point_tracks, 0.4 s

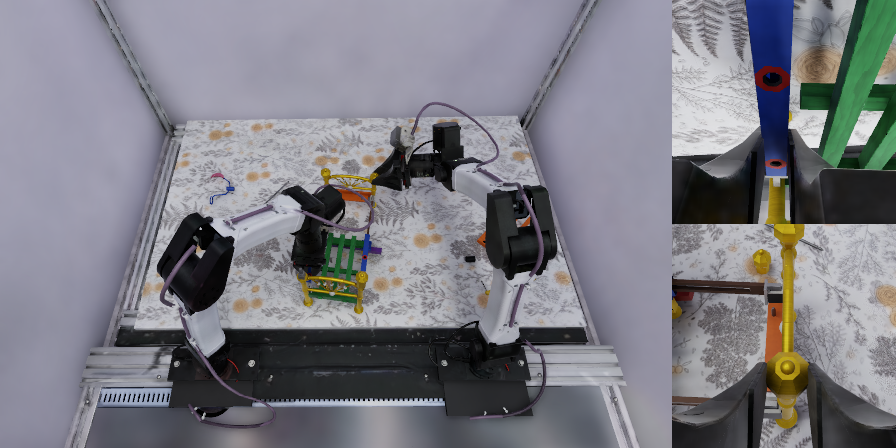R 104 -122 1000, -96 0 28, 14 -87 47, 25. L -63 120 963, 3 51 86, 99 11 -10, 13. Camera 949, -2 -51 -86
0: (424.7, 174.4, 0.966)
1: (375.8, 183.5, 0.990)
2: (377.4, 169.1, 1.011)
10: (305.7, 250.7, 0.860)
11: (317.0, 273.8, 0.962)
12: (303.8, 272.2, 0.965)

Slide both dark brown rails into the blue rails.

0: (422.1, 184.1, 0.956)
1: (373.3, 189.5, 0.985)
2: (374.0, 183.1, 0.995)
10: (306.0, 250.8, 0.860)
11: (314.7, 273.1, 0.963)
12: (306.7, 272.2, 0.964)
